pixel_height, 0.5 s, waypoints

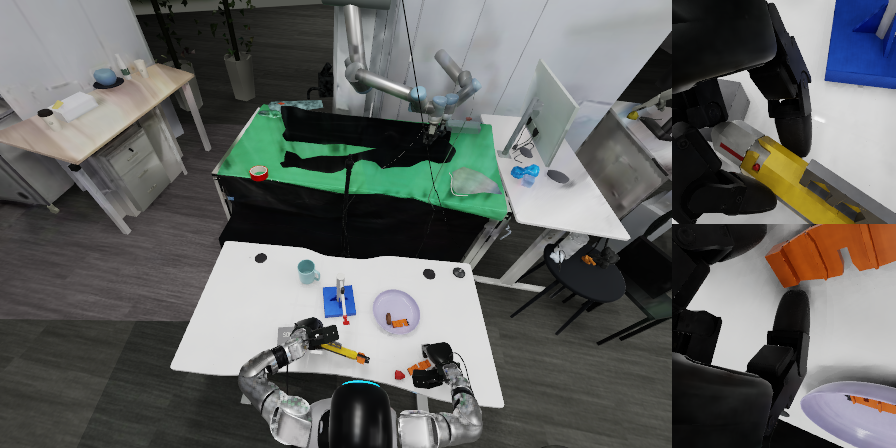R 376 1150 322, -1 100 -1, -38 0 93, 38, tips -10 60 132, -9 107 130, -48 45 62. L -28 1078 364, 35 88 -32, -22 -26 -94, 27, tips 5 -71 131, 6 -103 130, -40 -46 63. Camera 1163, 2 75 66, 100 -2 0

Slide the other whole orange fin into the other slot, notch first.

R428363009500499499462t501509498i502494499 L321343085500500500473t500500500
